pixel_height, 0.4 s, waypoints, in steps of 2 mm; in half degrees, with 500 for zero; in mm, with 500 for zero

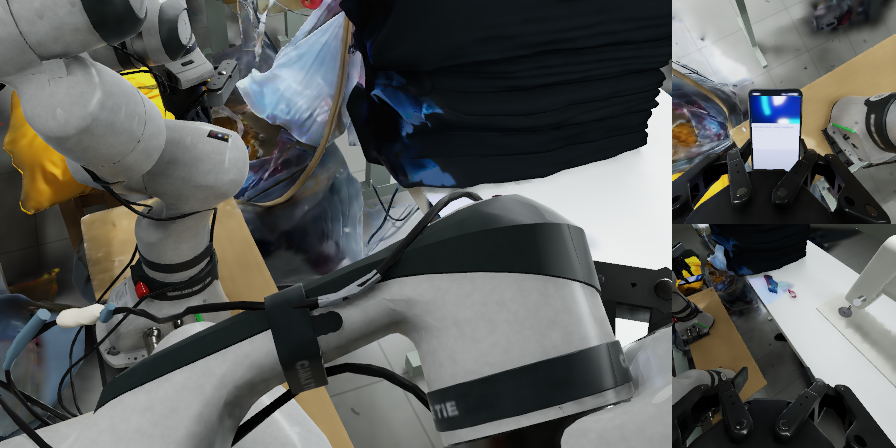R 220 529 346, 12 84 53, 97 0 -23, 89. L -247 794 1063, 14 98 -12, -15 -10 -98, 77. Camera 1465, 0 67 75, 100 0 0

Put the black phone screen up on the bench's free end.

R596418468500500500499 L158193282510461517459
